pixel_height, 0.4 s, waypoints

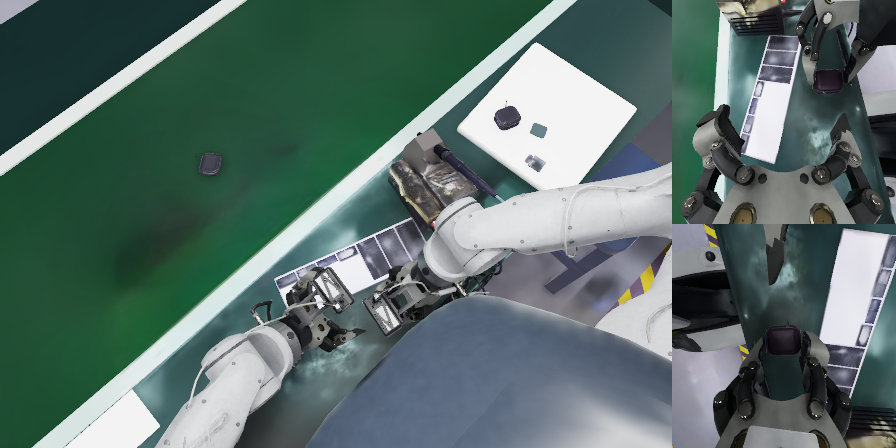R 101 964 184, -42 86 -29, -55 2 84, 48. L 6 935 195, 58 58 57, 62 14 -77, 121. Camera 1017, 0 94 34, 100 0 0

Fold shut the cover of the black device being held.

R408274115502521500490 L331301107501499500499
